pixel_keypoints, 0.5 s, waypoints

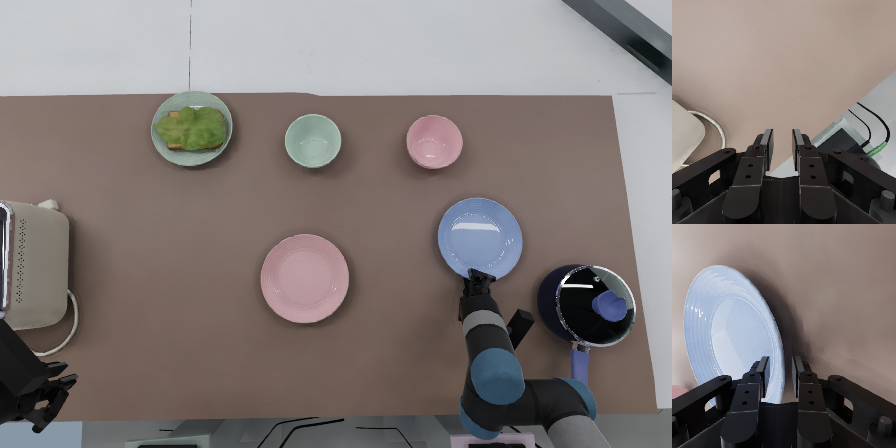R 309 128 829, 18 -42 89, -26 85 46, 22. L -409 225 533, 0 22 98, 74 65 -14, 18. Camera 869, 1 -18 -98

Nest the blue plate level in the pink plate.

R643630505638571506631588503 L149758500233742500216714500
